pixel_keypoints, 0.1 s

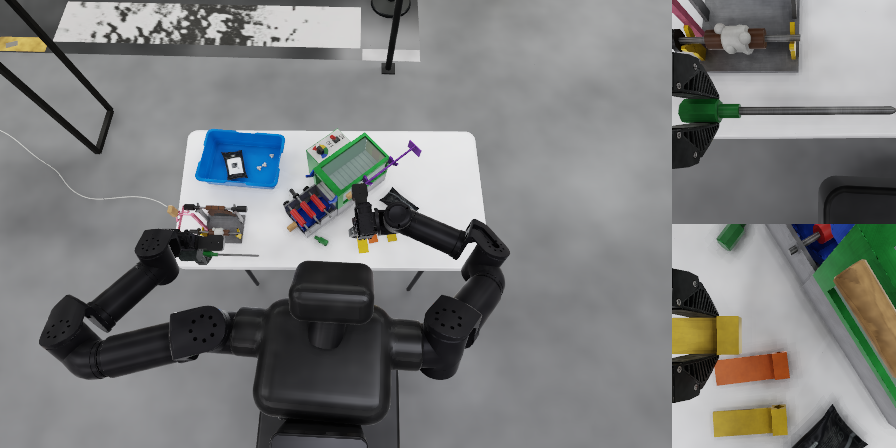R 91 35 1266, -2 20 98, 99 -11 4, 35. L -452 105 1241, -3 20 98, -2 98 -20, 23. Camera 1294, 0 -36 -93

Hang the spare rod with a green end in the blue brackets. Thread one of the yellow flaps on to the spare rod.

R535512455528521460534520458 L373539469385546476386538471
